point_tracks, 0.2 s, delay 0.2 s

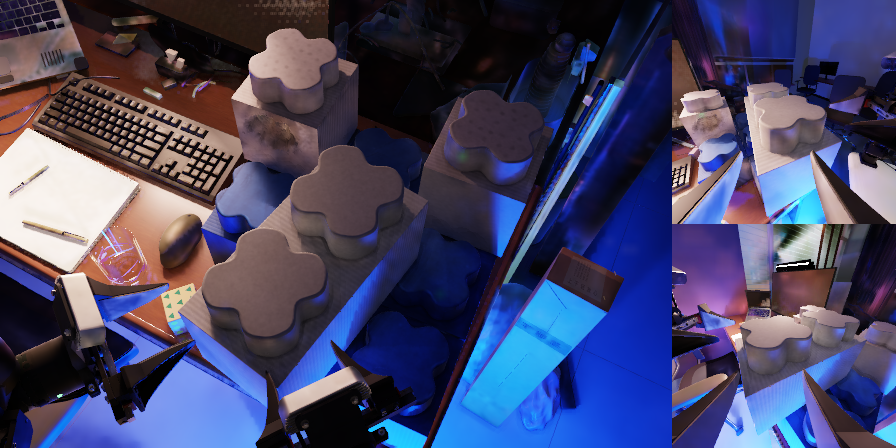R -32 147 625, -42 -71 56, 90 -39 18, 70. L -178 101 654, 87 -38 32, 49 72 -48, 73. Camera 994, -1 -53 -85
0: (355.7, 478.8, 0.558)
1: (264.0, 386.8, 0.617)
2: (344.3, 349.1, 0.633)
10: (56.6, 369.3, 0.616)
11: (186.3, 354.2, 0.631)
12: (154.8, 284.7, 0.677)

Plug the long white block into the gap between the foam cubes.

0: (323.0, 488.9, 0.550)
1: (247.7, 381.5, 0.613)
2: (332.7, 356.1, 0.625)
10: (54.3, 344.7, 0.627)
11: (180.5, 344.1, 0.634)
12: (161.3, 274.6, 0.680)
